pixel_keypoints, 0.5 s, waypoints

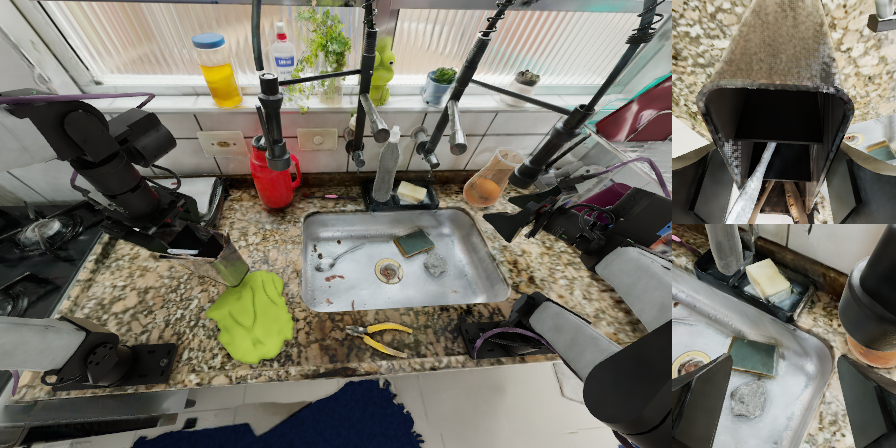R 391 -38 548, -52 -57 63, 84 -46 27, 86. L -306 31 469, -6 59 81, 35 -75 57, 64. Camera 561, 3 -61 -79

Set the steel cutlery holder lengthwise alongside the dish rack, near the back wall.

R692534500622508484649474508 L327474516365520486349544536
